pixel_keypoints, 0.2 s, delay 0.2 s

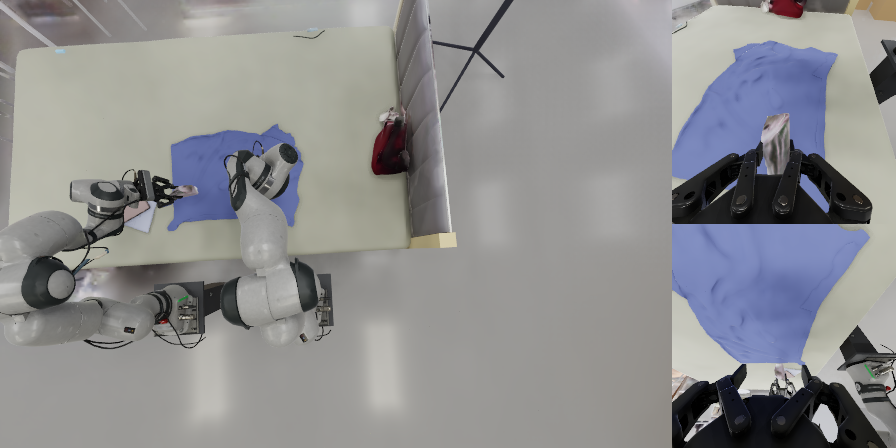R -360 -179 1118, -61 11 78, 6 99 -10, 89. L -702 -141 1219, 59 -8 81, 26 96 -9, 43. Camera 1315, -1 -10 -100

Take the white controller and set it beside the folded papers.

R428426490417416495419459495 L280463504314462503312456499
